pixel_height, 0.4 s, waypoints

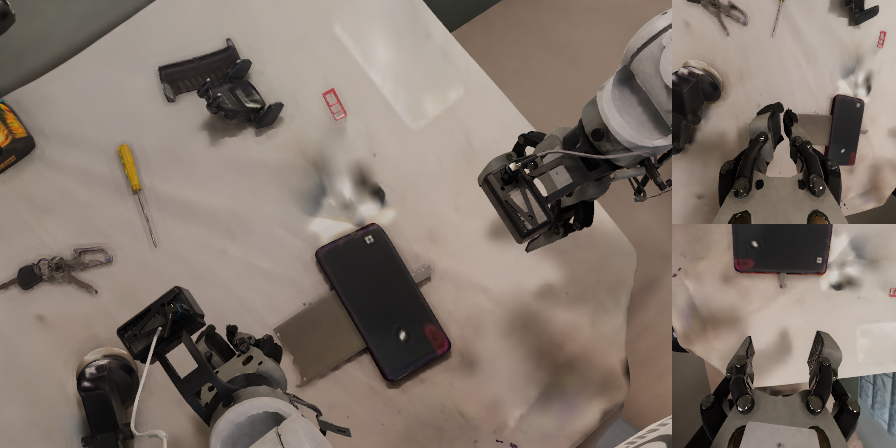R 185 880 263, -49 83 -27, -49 0 87, 78. L -107 870 126, -25 78 58, 79 -18 59, 0. Camera 955, 0 96 27, 100 0 0

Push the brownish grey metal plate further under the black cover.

done
